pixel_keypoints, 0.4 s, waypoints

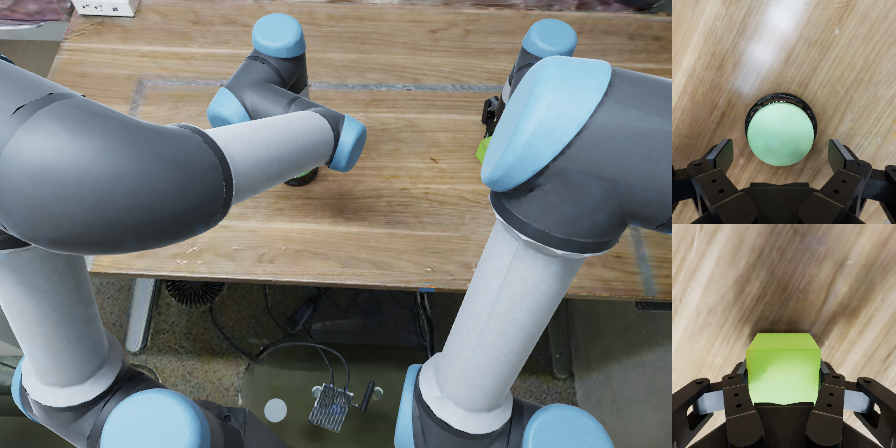R 328 -151 1055, 0 45 89, 46 79 -40, 50. L -81 -145 1021, 1 45 89, -47 -78 40, 85. Camera 914, 0 -45 -89

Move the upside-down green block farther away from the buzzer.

R680331500646361506677418493 L453329499447359500472420498
